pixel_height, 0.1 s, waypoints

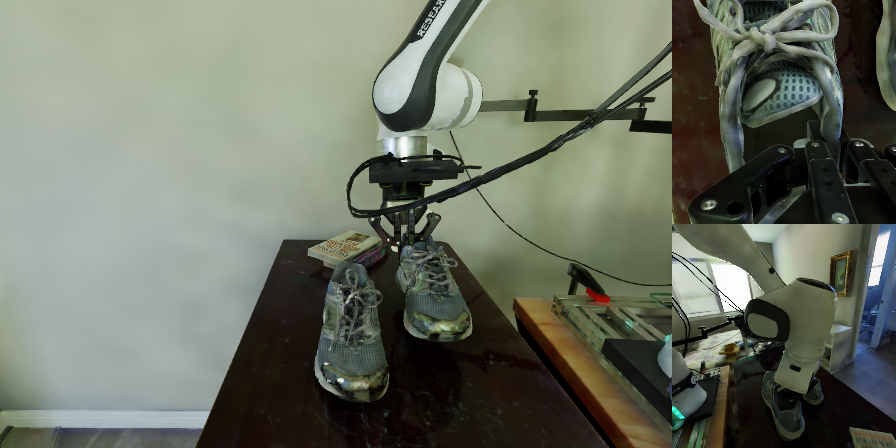R 130 271 593, 7 98 -17, -99 8 10, 12. Camera 377, 0 33 95, 100 0 0

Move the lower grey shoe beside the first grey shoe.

R404275093504499504488
